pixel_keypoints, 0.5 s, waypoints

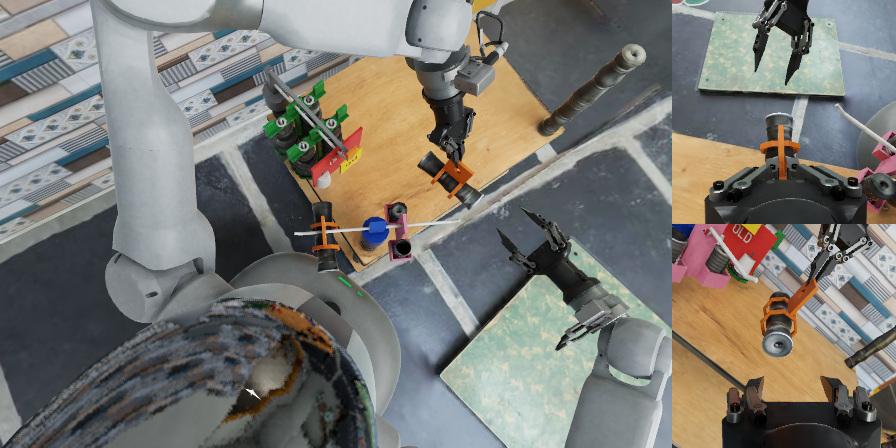R 366 -7 768, -44 -71 55, 51 -70 -50, 64. L 242 -121 733, 36 52 77, -69 71 -16, 6. Camera 1257, 0 -21 -98

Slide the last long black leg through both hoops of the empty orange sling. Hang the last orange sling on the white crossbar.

R754583480689536485724491480 L635366485629445481637439478
